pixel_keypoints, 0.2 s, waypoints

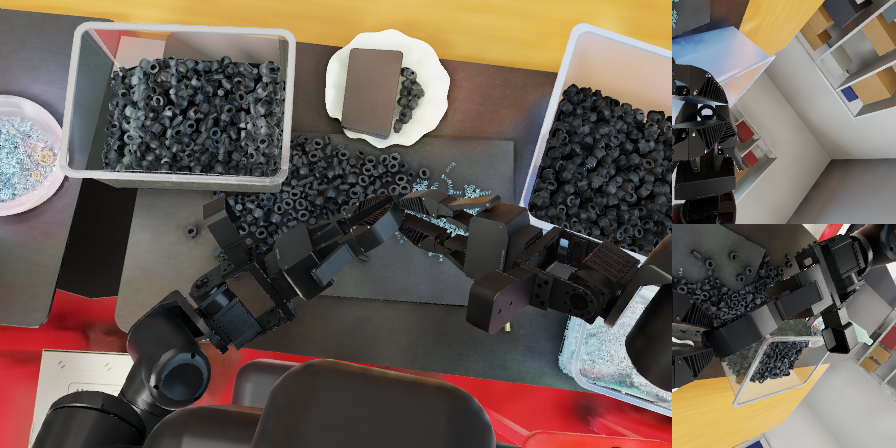R 87 -15 823, -77 -31 56, 1 -88 -47, 15. L 63 -15 817, 86 -51 -10, 18 47 -87, 15. Camera 1007, 0 -17 -99

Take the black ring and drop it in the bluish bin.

R661530500570498499572465502 L467556500558497489547465511
